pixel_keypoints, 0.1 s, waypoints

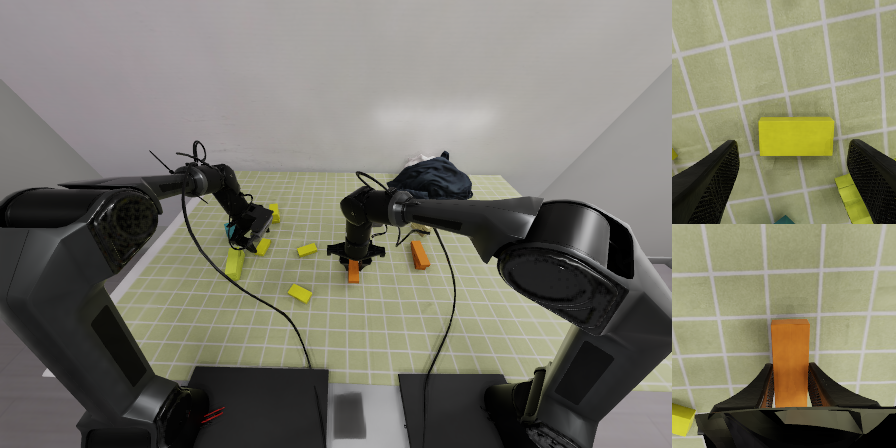R 50 116 527, -1 69 73, 100 3 -2, 28. L -239 47 587, 14 69 71, -22 72 -66, 74. Camera 504, 1 -68 -73

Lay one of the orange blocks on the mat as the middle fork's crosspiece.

R521520495513559496521560497 L404480497415543490431504502
